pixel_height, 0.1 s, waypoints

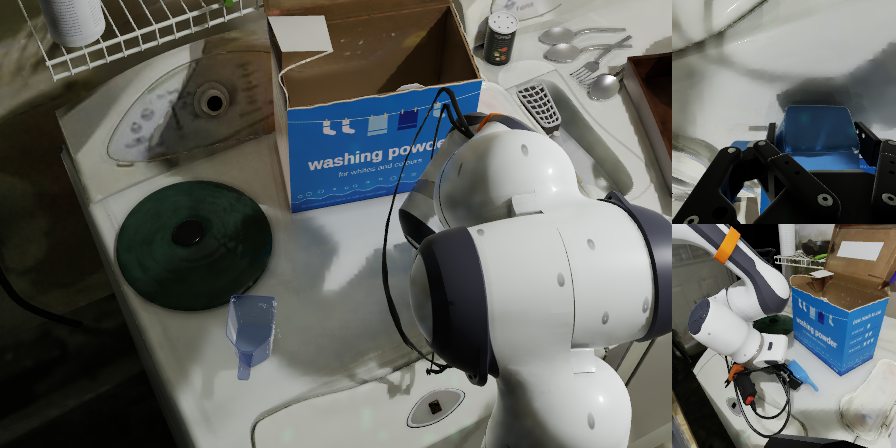R 173 1160 757, -11 83 54, -98 -1 -18, 73. Camera 1193, 0 82 57, 100 0 0

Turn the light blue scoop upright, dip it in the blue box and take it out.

R459228095510493510460
